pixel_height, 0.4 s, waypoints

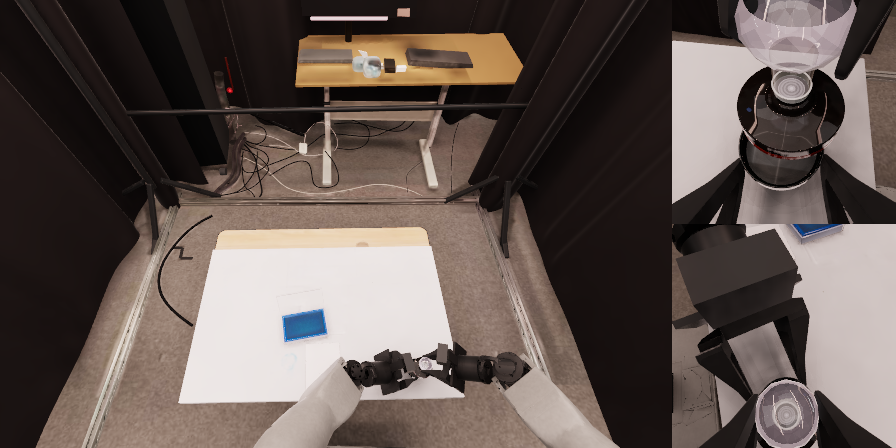R 229 927 193, -74 64 21, 27 -1 96, 33. L 198 1004 194, 84 52 16, 18 1 -98, 49. Base. Camera 1037, -1 82 57, 100 1 0

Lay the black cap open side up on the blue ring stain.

R391359125500516499467 L361365063499474501497 B500500500
